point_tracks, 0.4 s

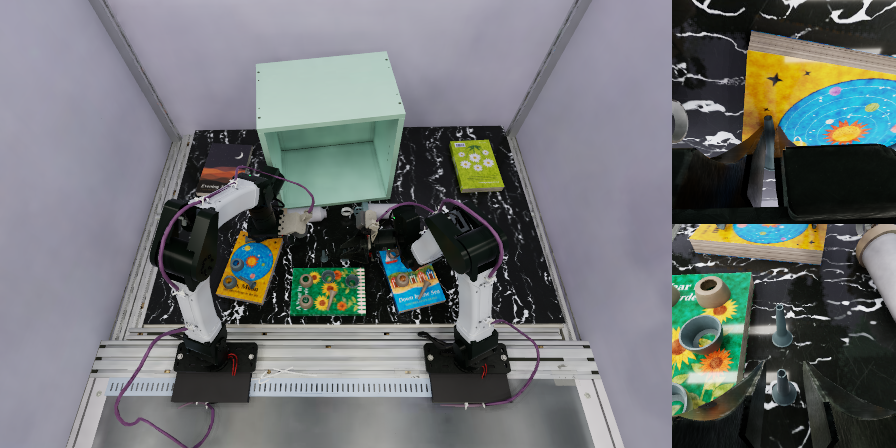R 21 73 1012, -98 10 16, 0 -85 53, 29. L -223 43 1050, 4 52 85, 0 86 -52, 9. Camera 957, -2 -51 -86
0: (387.0, 246.6, 0.994)
1: (343.7, 258.3, 0.999)
2: (343.5, 242.7, 1.025)
10: (248.5, 216.6, 0.947)
11: (258.2, 243.3, 1.043)
12: (259.4, 234.6, 1.058)

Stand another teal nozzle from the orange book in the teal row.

0: (389.0, 234.0, 0.926)
1: (344.6, 255.1, 0.939)
2: (343.5, 229.5, 0.977)
10: (240.7, 206.6, 0.899)
11: (257.4, 234.0, 0.995)
12: (258.3, 227.3, 1.006)
